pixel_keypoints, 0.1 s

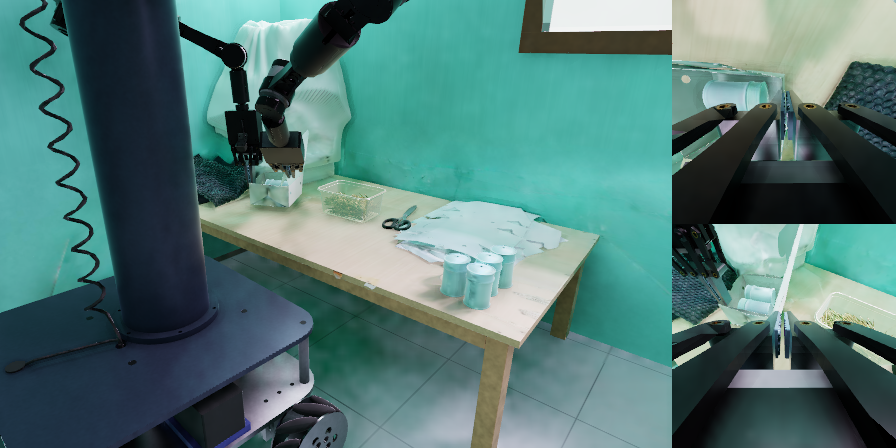R -120 -138 1221, 2 25 97, 100 0 -2, 3. L -251 -128 1356, 6 94 33, -98 -1 20, 2. Camera 452, 0 -93 -36

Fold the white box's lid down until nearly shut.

R449396496448421497460420497 L411375500413436499418436500
